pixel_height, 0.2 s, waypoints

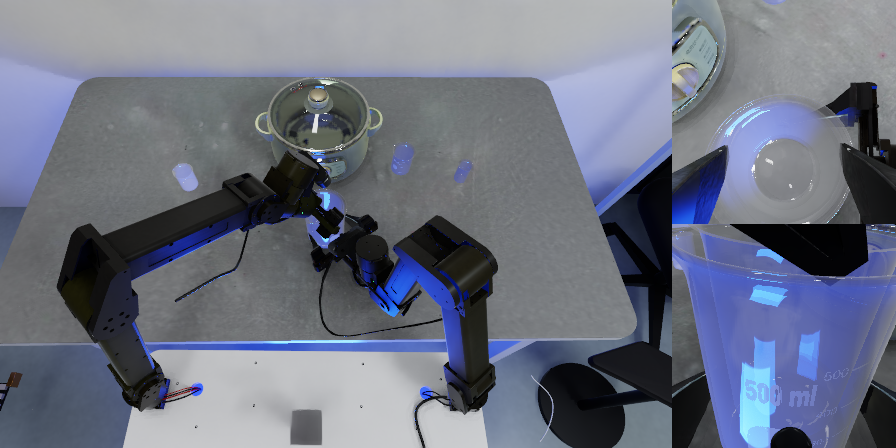R -12 816 445, -58 25 78, 80 -2 60, 87. L -17 726 445, 46 78 43, 68 0 -73, 73. Camera 859, 1 87 48, 100 -1 0

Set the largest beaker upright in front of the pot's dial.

R327227043500500500501 L324206133500500500489
